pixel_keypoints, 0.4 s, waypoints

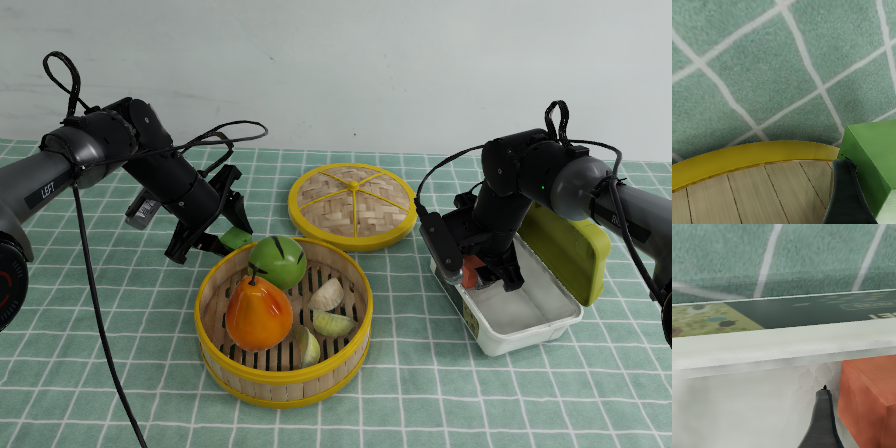R 193 60 680, 2 57 82, -31 -78 55, 50. L -142 24 676, 39 56 73, 43 -81 39, 38. Camera 530, 2 -74 -67

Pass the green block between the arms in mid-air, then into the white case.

R658486489650595488624529492 L319392363407448369384501389
